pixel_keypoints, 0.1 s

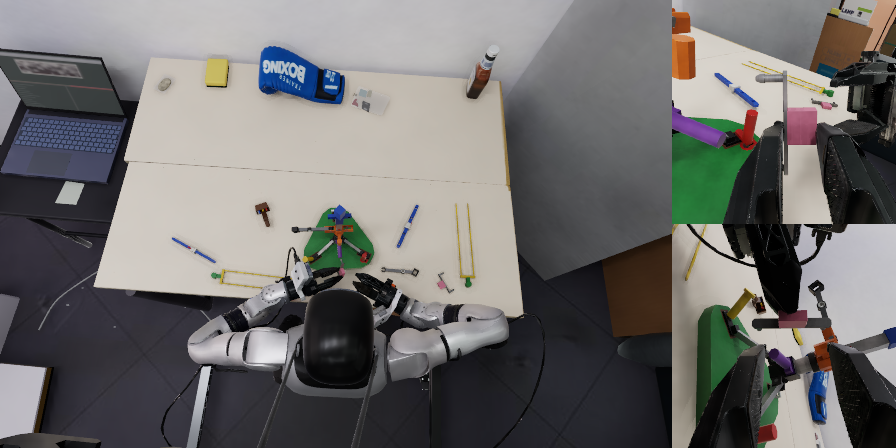R 57 144 977, -88 -46 15, 18 -60 -78, 35. L 5 128 983, 94 -32 14, 34 77 -54, 18. Camera 1079, 1 -33 -94

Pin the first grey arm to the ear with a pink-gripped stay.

R563621499519597501525578496 L458601498504583502501573492
